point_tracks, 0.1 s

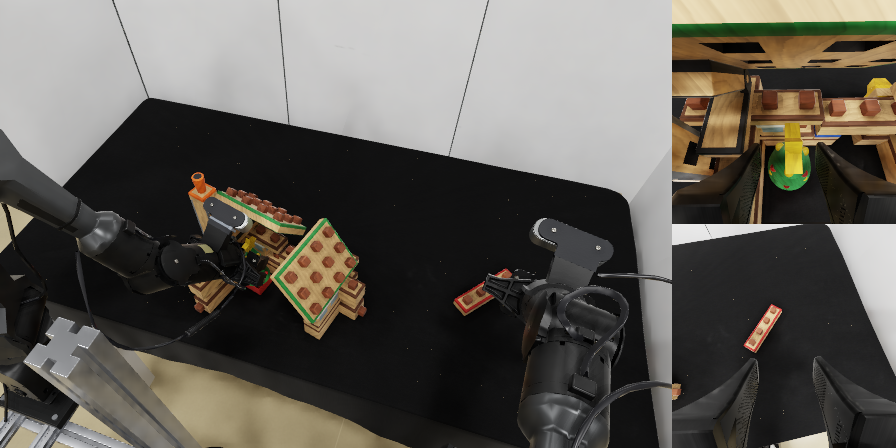R 262 94 584, 31 2 95, 88 37 -29, 46. L -147 55 788, 38 0 92, 84 42 -34, 46. Camera 736, 0 -63 -77
0: (554.8, 314.0, 0.470)
1: (515.3, 287.5, 0.594)
2: (567.5, 308.8, 0.575)
10: (205.5, 261.6, 0.678)
11: (265.4, 264.6, 0.777)
12: (235.8, 247.7, 0.800)

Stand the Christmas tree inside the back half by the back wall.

0: (554.4, 311.8, 0.472)
1: (513.9, 286.2, 0.595)
2: (566.3, 307.8, 0.577)
10: (203.7, 262.3, 0.676)
11: (263.7, 265.1, 0.776)
12: (233.9, 248.1, 0.798)
